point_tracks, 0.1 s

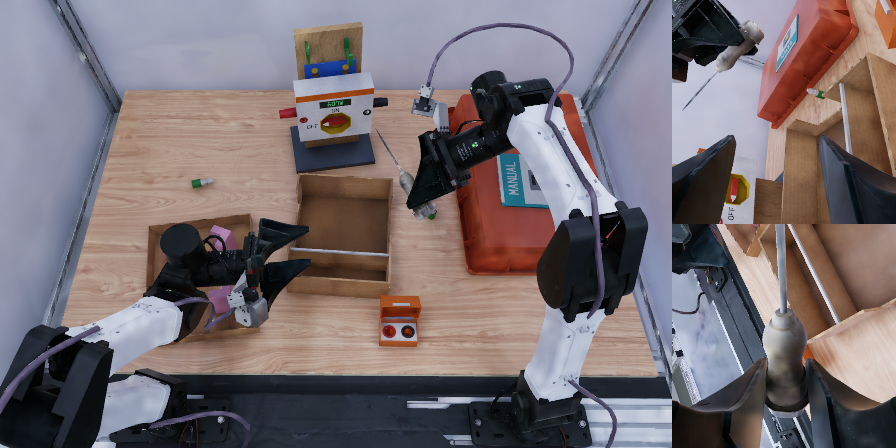R 135 -45 869, -80 37 47, 45 -16 88, 29. L -56 42 858, 100 -6 4, 3 83 55, 62. Camera 947, -1 -51 -86
0: (483.5, 167.2, 0.812)
1: (411.8, 199.0, 0.847)
2: (420.9, 195.6, 0.890)
10: (229.1, 254.3, 0.854)
11: (303.7, 268.9, 0.881)
12: (300.3, 228.9, 0.836)

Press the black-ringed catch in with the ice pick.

0: (462.0, 155.7, 0.815)
1: (386.9, 172.4, 0.839)
2: (389.2, 173.6, 0.858)
10: (229.3, 223.7, 0.843)
11: (305.8, 235.1, 0.874)
12: (299.6, 200.6, 0.806)
